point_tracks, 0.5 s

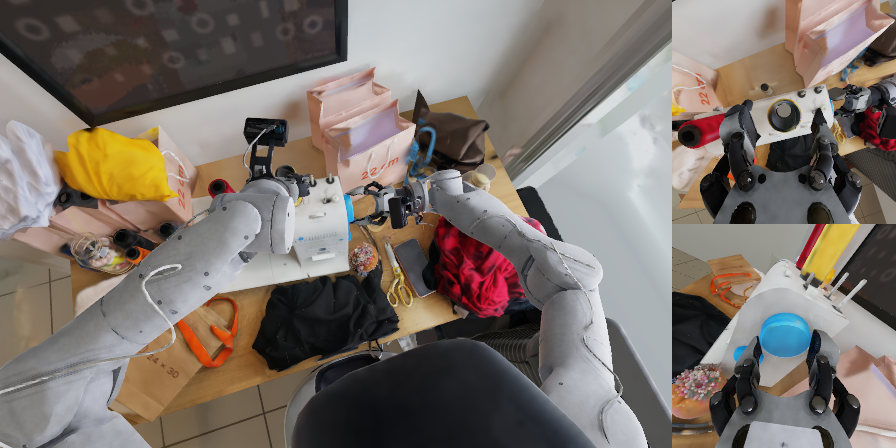R 36 -40 842, -98 17 -6, -16 -97 -17, 66. L -99 -91 677, 3 -37 93, 100 5 -1, 74. Camera 1015, 0 -32 -95
0: (398.0, 199.9, 0.849)
1: (353.1, 225.0, 0.849)
2: (347.8, 190.5, 0.835)
10: (273.9, 195.5, 0.566)
11: (309.7, 178.8, 0.677)
12: (262.2, 176.6, 0.678)

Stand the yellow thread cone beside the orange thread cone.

0: (397.8, 200.3, 0.849)
1: (350.7, 215.4, 0.857)
2: (349.5, 200.6, 0.828)
10: (275.4, 194.0, 0.577)
11: (310.5, 177.9, 0.688)
12: (263.5, 175.7, 0.689)
